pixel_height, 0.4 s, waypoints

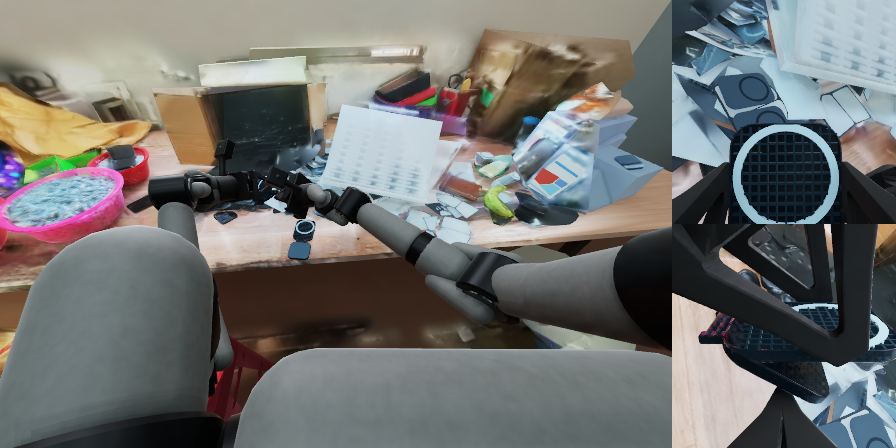R -156 441 527, -80 43 42, 22 -44 87, 0. L -195 409 545, 57 42 70, 81 -43 -40, 59. Base. Camera 562, 0 72 70, 100 0 0

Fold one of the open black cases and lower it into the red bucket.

R277193137500500502500 L262185153500500500459 B500500501
